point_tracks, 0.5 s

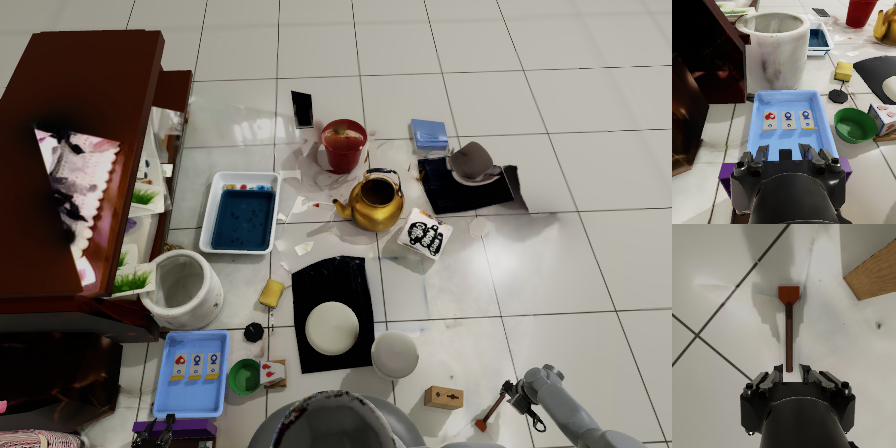R 571 589 1384, 0 48 88, -71 -62 34, 24. L -521 592 1229, -2 -28 96, 100 -3 2, 46. Camera 1542, 0 -48 -88
0: (518.4, 393.6, 1.278)
1: (510.0, 402.7, 1.376)
2: (499.0, 392.7, 1.391)
10: (146.2, 453.5, 1.114)
11: (174.0, 420.4, 1.229)
12: (152.1, 421.2, 1.228)

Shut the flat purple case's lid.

0: (518.5, 393.6, 1.278)
1: (510.1, 402.7, 1.376)
2: (499.0, 392.7, 1.391)
10: (149.0, 458.5, 1.123)
11: (176.2, 425.0, 1.238)
12: (154.5, 425.8, 1.237)
